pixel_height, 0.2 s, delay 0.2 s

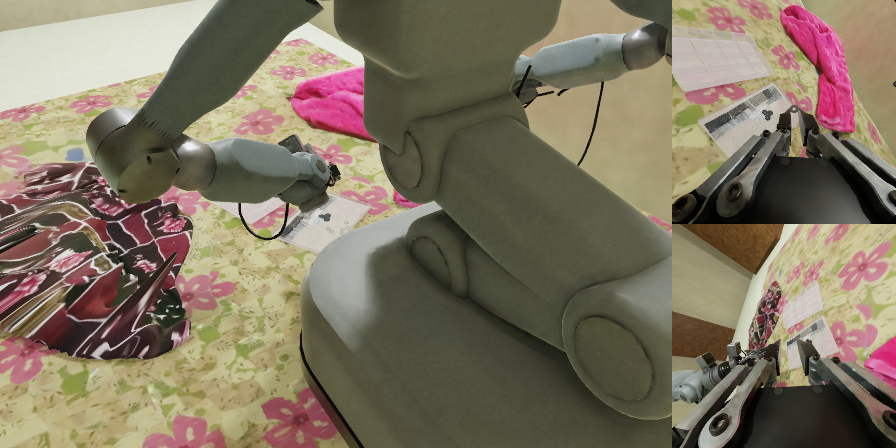R 134 649 1241, -89 45 3, 39 75 53, 24. L -20 734 1146, 15 55 82, 86 -48 17, 12. Camera 883, 0 60 80, 100 0 0

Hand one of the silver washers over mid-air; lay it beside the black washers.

R378132233480495512499 L323171172525523509496
